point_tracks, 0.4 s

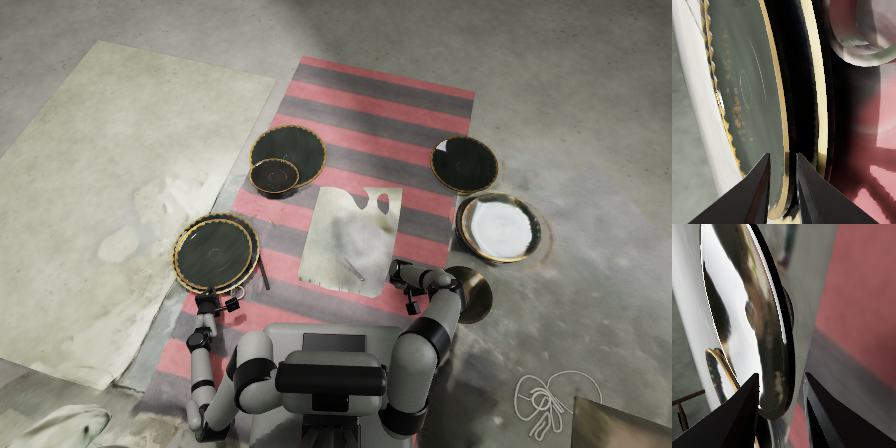R 351 242 1346, 84 31 45, -53 30 79, 28. L -460 244 1362, -10 -56 83, 6 83 56, 16. Camera 1389, 0 -43 -90
0: (407.1, 282.0, 1.292)
1: (436.6, 288.8, 1.327)
2: (426.9, 290.8, 1.364)
10: (205.8, 314.2, 1.263)
11: (213.3, 293.2, 1.372)
12: (210.9, 286.2, 1.352)

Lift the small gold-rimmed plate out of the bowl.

0: (411.1, 284.2, 1.302)
1: (437.2, 291.5, 1.349)
2: (433.1, 292.3, 1.365)
10: (204.0, 318.6, 1.242)
11: (211.8, 296.7, 1.351)
12: (209.3, 289.5, 1.330)
